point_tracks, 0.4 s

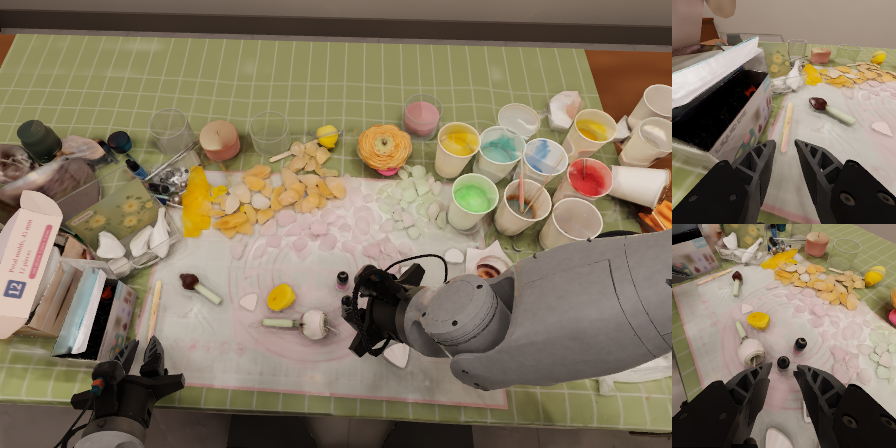R 34 119 681, -45 2 89, 63 -70 34, 32. L -302 190 703, -14 -49 86, 98 -16 7, 22. Camera 748, 0 -44 -90
0: (404.8, 315.5, 0.574)
1: (347.6, 315.7, 0.672)
2: (368.6, 289.9, 0.689)
10: (123.6, 409.5, 0.600)
11: (157.4, 342.5, 0.705)
12: (130.1, 347.4, 0.702)

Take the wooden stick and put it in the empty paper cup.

0: (404.9, 315.6, 0.574)
1: (347.6, 316.1, 0.672)
2: (368.9, 289.9, 0.689)
10: (126.3, 399.6, 0.620)
11: (160.5, 336.9, 0.726)
12: (134.2, 340.9, 0.723)
